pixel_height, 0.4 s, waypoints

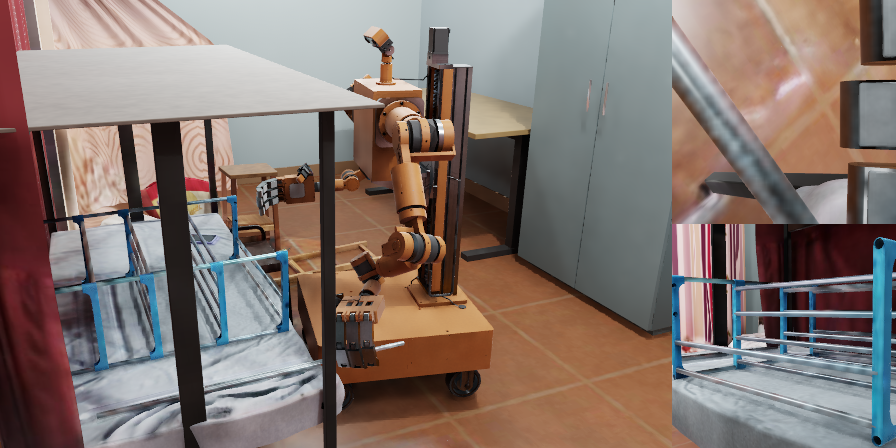R -179 748 2459, 23 -12 -97, 56 -80 23, 114, tips -130 -31 146, -226 -161 109, -204 -194 105, -175 -219 94. L 23 950 1531, 0 100 0, 54 0 -84, 35, tips -135 62 127, -130 103 125, -106 129 125, -83 154 110. Base. Camera 964, 0 34 94, 100 0 0

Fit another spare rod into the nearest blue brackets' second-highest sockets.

R291189216500500500499t499499500i501500500m500500500r501500500 L344359013500500500465t495507491i508489485m538456465r538454471 B500500500
